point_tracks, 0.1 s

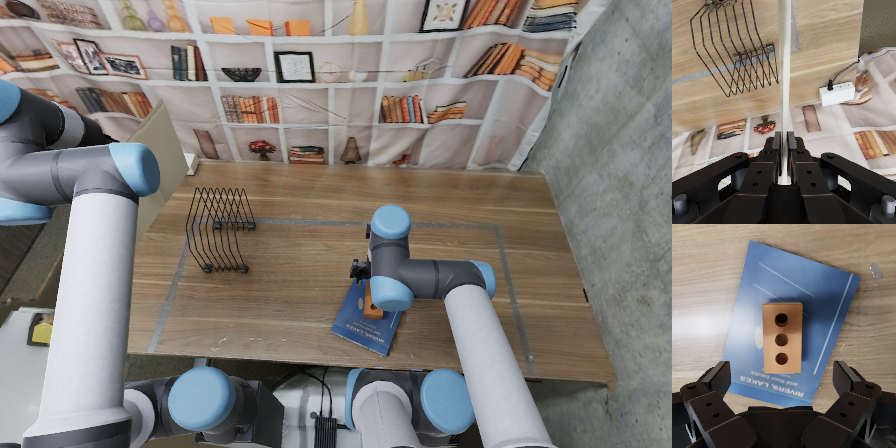R 109 155 937, 0 56 83, 99 10 -7, 85. L -439 -148 744, 6 3 100, -96 -28 7, 4. Camera 1023, -1 -56 -83
0: (382.7, 261.9, 0.838)
1: (357.8, 281.3, 0.941)
2: (398.1, 285.9, 0.933)
10: (79.3, 136.7, 0.624)
11: (118.7, 151.2, 0.745)
12: (129.4, 154.3, 0.743)

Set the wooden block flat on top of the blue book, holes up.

0: (382.7, 261.8, 0.838)
1: (357.8, 281.2, 0.941)
2: (398.1, 285.8, 0.933)
10: (142.1, 130.9, 0.664)
11: (168.1, 147.3, 0.784)
12: (177.2, 147.5, 0.784)
